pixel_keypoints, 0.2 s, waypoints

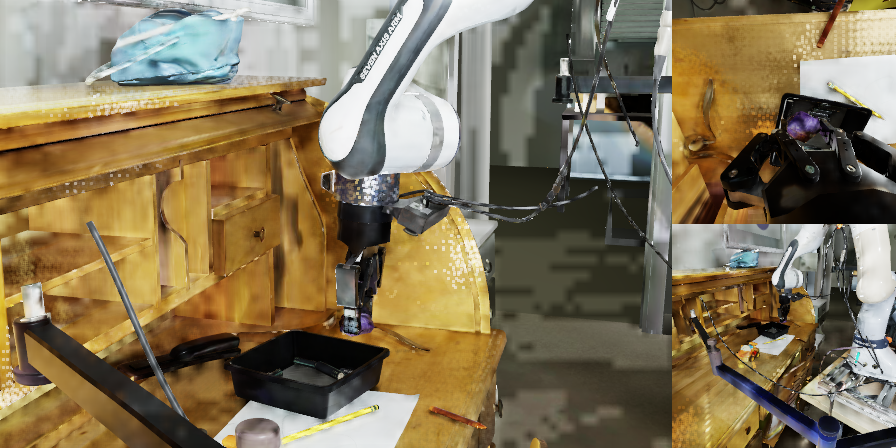R 31 133 1157, -5 98 21, -35 18 -92, 47. Camera 468, 0 -98 -21

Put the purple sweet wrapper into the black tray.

R497537490493658477486668509
